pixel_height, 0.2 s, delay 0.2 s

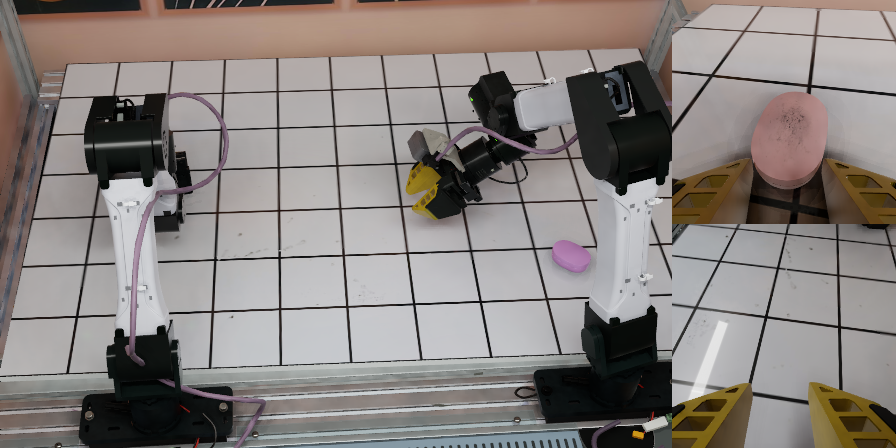R 126 1039 998, -81 57 -14, -20 -4 98, 35. L -300 1112 1149, -21 43 88, 97 1 23, 37. Camera 1124, 0 74 67, 100 0 0

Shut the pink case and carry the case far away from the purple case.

R417198086500500500501 L156163012500500499513
